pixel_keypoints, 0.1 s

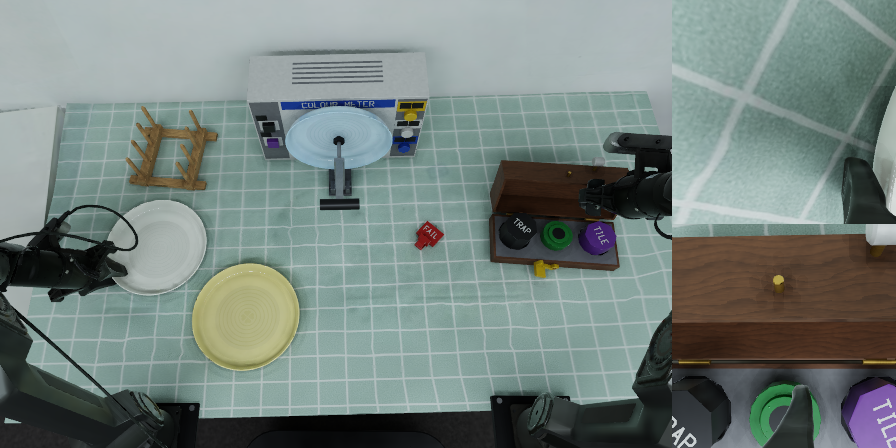R 434 -37 795, 4 1 100, 100 8 -4, 61. L -395 89 882, 37 16 92, 77 -61 -21, 19. Camera 858, -2 -38 -92

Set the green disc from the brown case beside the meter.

R814495482742487485797495484 L219566500287563500270585501
